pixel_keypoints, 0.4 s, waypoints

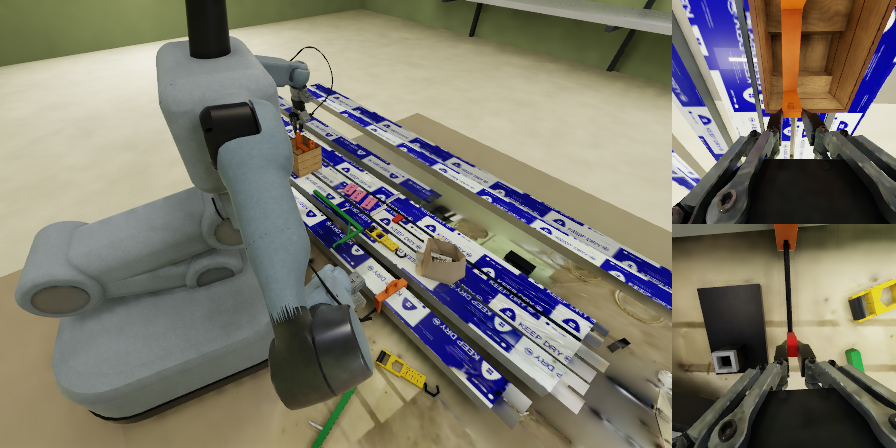R 30 333 955, 14 63 76, 62 55 -56, 12. L -192 -459 1514, -11 62 78, -77 44 -46, 26. Camera 973, 0 -71 -71

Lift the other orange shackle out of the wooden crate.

R523614533524634526529640534 L460300451458338457464335452
